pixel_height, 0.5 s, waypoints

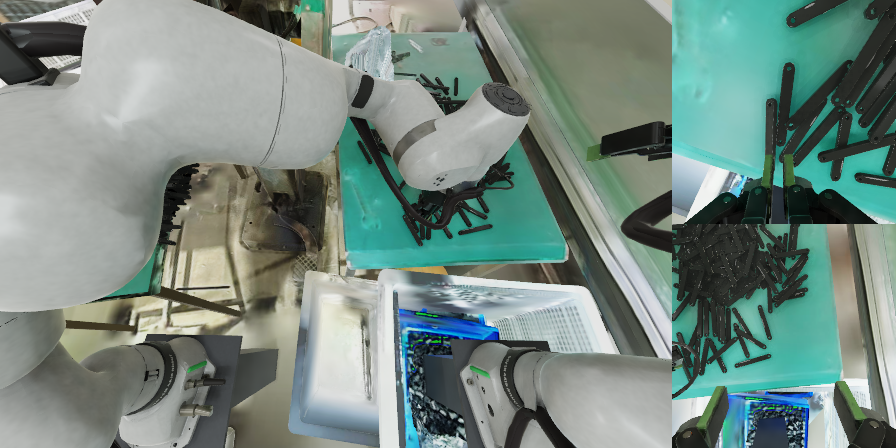R 457 315 273, 3 89 45, 100 -3 -1, 91. L 222 565 287, -1 100 0, 90 1 44, 12. Camera 690, 0 90 43, 100 0 0

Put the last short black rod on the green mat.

R619155375500500500501 L411199109500514499523
